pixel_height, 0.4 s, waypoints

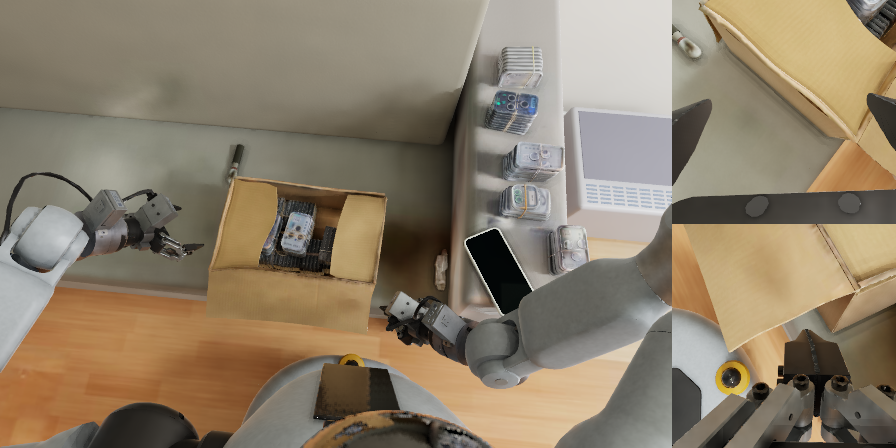R 99 952 126, -51 79 34, 55 0 83, 0. L -303 886 287, 47 82 32, 57 0 -82, 98. Camera 1101, 0 95 31, 100 0 0

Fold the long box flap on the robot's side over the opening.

R384312141500498500500 L185226217501500500501
